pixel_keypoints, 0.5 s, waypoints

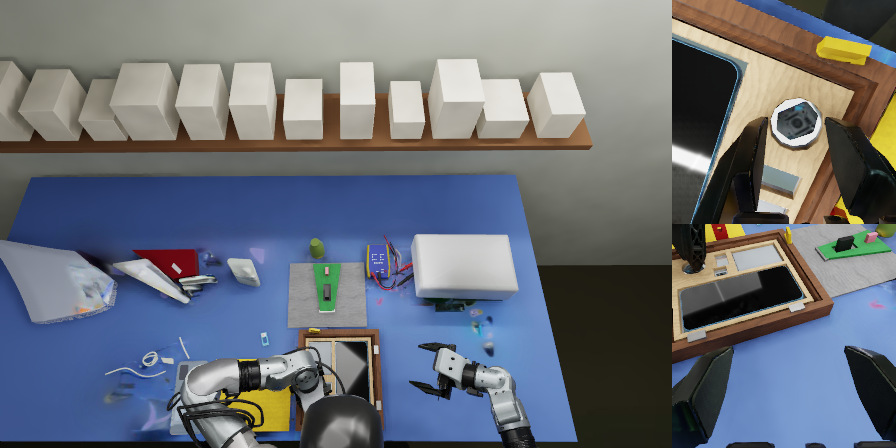R 185 313 965, -81 -2 59, 34 -83 45, 75. L -46 409 987, 13 72 68, -94 31 -16, 37. Camera 1095, -1 -46 -89

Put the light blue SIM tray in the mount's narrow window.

R636727500577743498588677502 L470726468469771471489759471
